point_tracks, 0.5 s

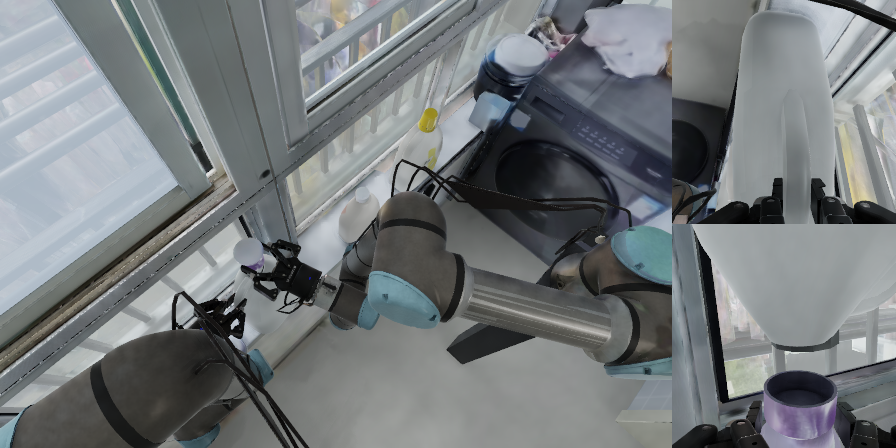R -196 74 916, -90 -43 0, -38 80 -45, 62. L -245 193 988, 36 -42 83, -90 -40 19, 25. Camera 1220, 0 -43 -90
0: (297.9, 278.4, 0.917)
1: (259.4, 241.2, 0.935)
2: (242.2, 271.2, 0.898)
10: (207.3, 333.1, 0.889)
11: (230.0, 297.7, 0.992)
12: (245.3, 305.5, 0.984)

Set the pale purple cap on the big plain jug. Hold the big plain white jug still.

0: (293.7, 282.3, 0.921)
1: (251.3, 252.0, 0.927)
2: (242.6, 267.7, 0.912)
10: (207.3, 333.0, 0.889)
11: (234.2, 299.9, 0.990)
12: (241.0, 303.3, 0.986)
